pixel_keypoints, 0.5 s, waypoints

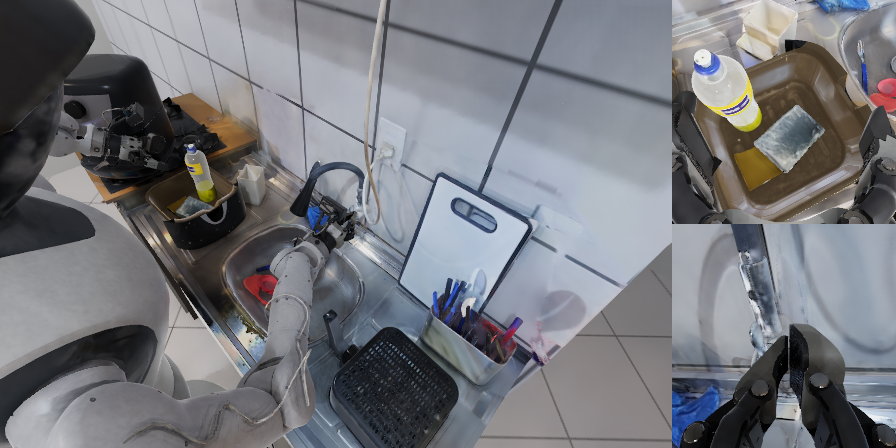R 51 -25 935, 64 -59 50, 77 55 -33, 0. L -497 -199 953, 80 10 60, 40 66 -63, 106. Camera 809, 1 -69 -72

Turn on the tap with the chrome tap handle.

R490509525511468525517475529 L283385500333416503330384497
